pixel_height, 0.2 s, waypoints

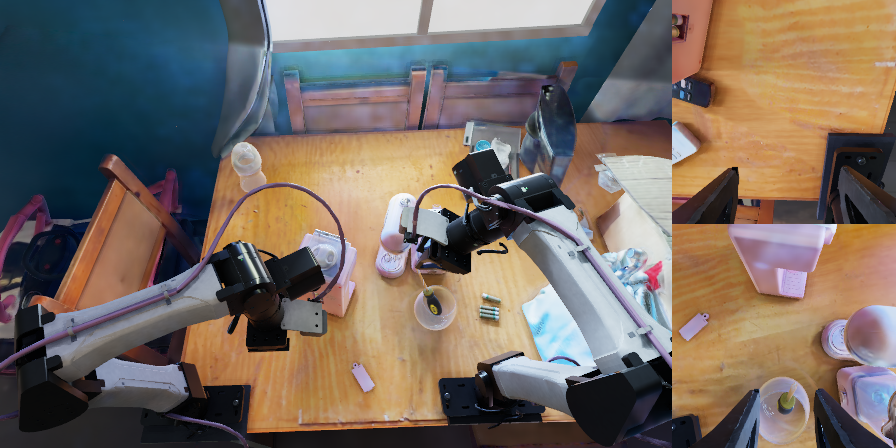R 142 613 330, -50 86 9, 20 1 98, 29. L -131 682 219, -1 100 3, 3 3 -100, 54. Camera 861, -2 83 55, 100 3 0

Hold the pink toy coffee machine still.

R384240247493512489498 L308359136498553505489
